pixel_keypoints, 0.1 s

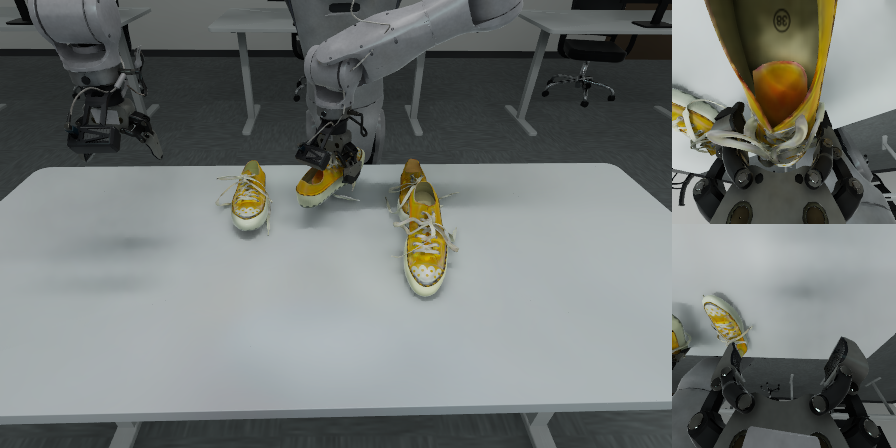R -390 -118 750, -1 79 61, -100 3 -6, 119. L -5 -118 959, 0 80 59, -83 -33 44, 90. Camera 559, 1 -80 -60

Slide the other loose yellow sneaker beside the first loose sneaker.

R271311500332404500252407500 L492377532480438520504449543
